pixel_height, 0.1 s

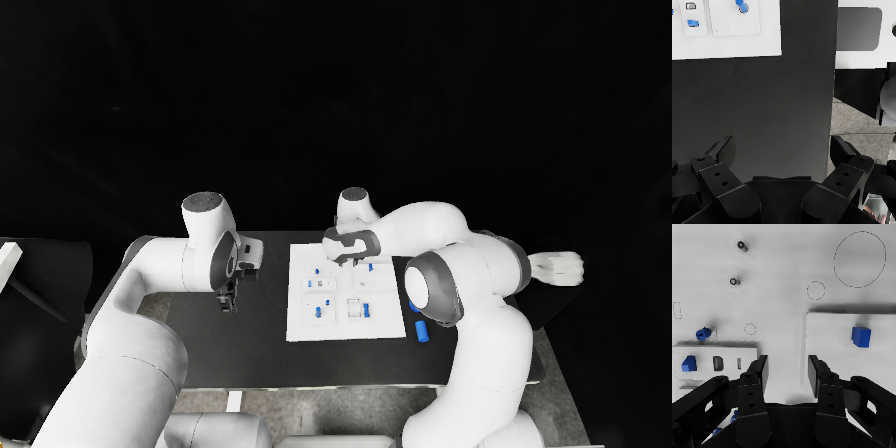R 62 995 680, 0 100 0, 100 1 7, 37. L -234 786 438, -1 100 -2, 1 -2 -100, 85. Camera 1093, 2 76 65, 100 -2 0

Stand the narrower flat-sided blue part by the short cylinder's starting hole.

R338265095500503499501
